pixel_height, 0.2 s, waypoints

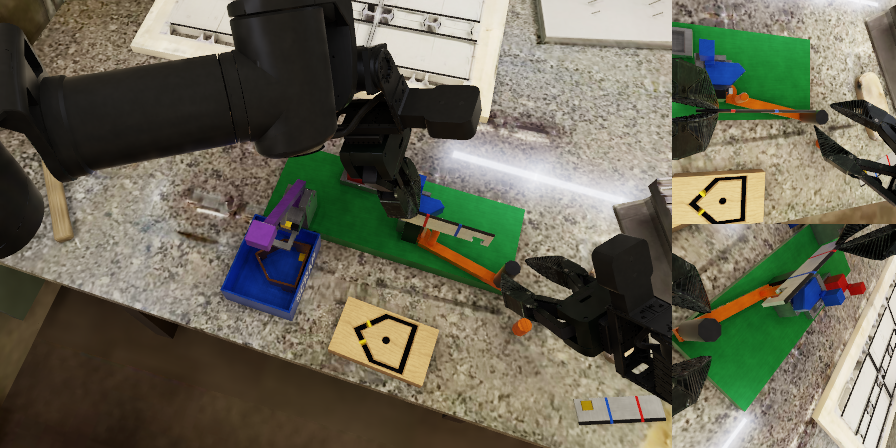R 259 698 255, -36 67 65, 87 -1 49, 41. L 102 629 321, 39 91 -14, -33 -1 -94, 4. Camera 796, 0 90 43, 100 0 0

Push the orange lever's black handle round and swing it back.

R513274091499500500459 L411209167500500500496
